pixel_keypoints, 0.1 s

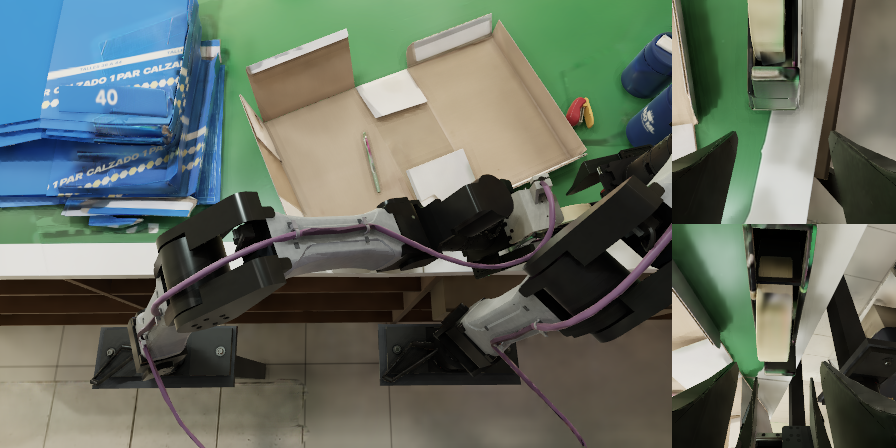R 380 -22 717, 0 31 95, 22 92 -31, 62. L 264 22 751, 83 0 55, 21 93 -31, 69. Camera 796, 0 -32 -95

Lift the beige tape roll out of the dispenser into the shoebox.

R794431500739445499757514501 L616519496679558492661476495
